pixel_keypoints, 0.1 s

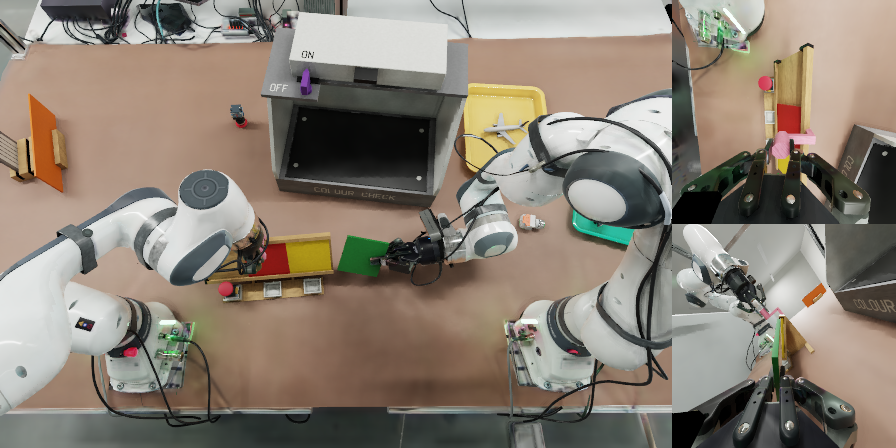R 103 94 981, -98 19 8, -3 -53 85, 7. L -178 67 867, 2 35 94, -9 -93 35, 26. Camera 1042, -1 -35 -94

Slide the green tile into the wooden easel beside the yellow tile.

R584534494540551497538544490 L413520512425539505425551516
